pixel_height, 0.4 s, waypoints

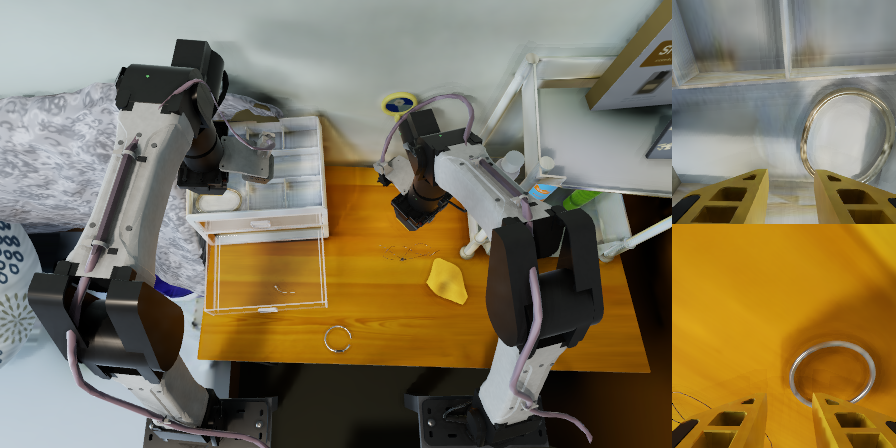R 151 775 300, -1 100 -1, 76 1 65, 22. L -197 627 311, -8 99 9, 1 9 -100, 22. Camera 807, 0 94 34, 100 0 0

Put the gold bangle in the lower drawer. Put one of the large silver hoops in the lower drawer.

R414219012498500499499 L219182161500500500499
